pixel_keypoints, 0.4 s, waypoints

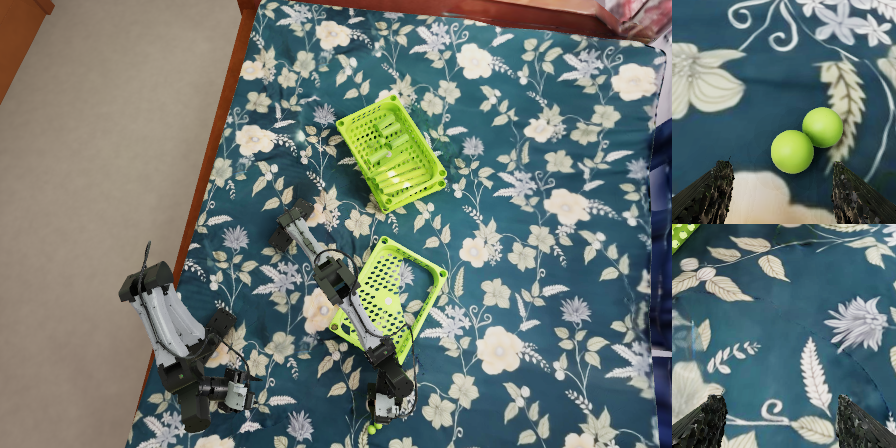R -224 466 1020, 76 30 58, -14 94 -30, 55. L 138 584 1108, -9 97 23, -99 -10 3, 51. Camera 1265, 0 -29 -96

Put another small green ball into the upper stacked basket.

R380745500423725501418772499 L548746511531793512556797513
